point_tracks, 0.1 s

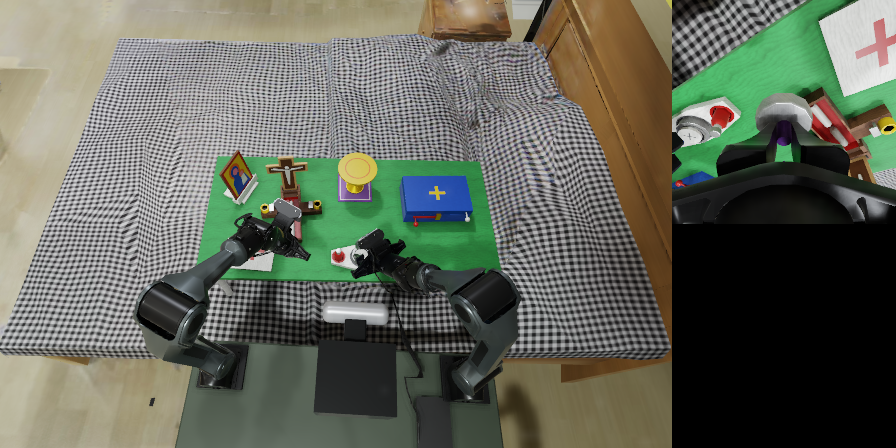R 83 80 1112, -38 -15 91, -84 48 -27, 56. L -124 55 1044, 18 16 97, -85 -47 24, 13. Camera 1347, 2 -47 -88
0: (386.2, 262.2, 1.002)
1: (376.0, 245.5, 1.122)
2: (354.2, 258.9, 1.102)
10: (274.4, 239.3, 0.927)
11: (284.4, 241.8, 1.048)
12: (294.5, 247.8, 1.040)

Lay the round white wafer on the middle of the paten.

0: (384.0, 260.2, 0.997)
1: (372.9, 242.0, 1.115)
2: (351.0, 255.5, 1.094)
10: (274.4, 239.4, 0.927)
11: (285.4, 242.5, 1.047)
12: (293.5, 247.2, 1.041)
